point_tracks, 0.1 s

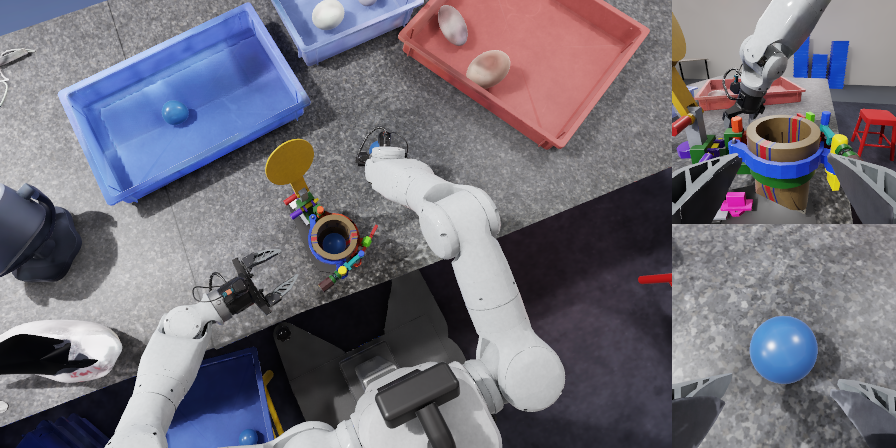R 130 -192 1277, 4 -27 96, 100 5 -2, 78. L -121 99 1031, 82 -49 31, 56 81 -20, 65. Camera 1257, 0 -24 -97
0: (383.3, 164.1, 1.162)
1: (363.7, 157.9, 1.278)
2: (397.2, 159.3, 1.276)
10: (240.1, 293.0, 0.994)
11: (294.6, 280.5, 1.023)
12: (275.5, 251.1, 1.040)

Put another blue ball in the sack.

0: (383.3, 162.0, 1.167)
1: (363.7, 156.0, 1.284)
2: (397.2, 157.4, 1.282)
10: (240.0, 293.1, 0.994)
11: (294.4, 280.5, 1.023)
12: (275.3, 251.2, 1.039)
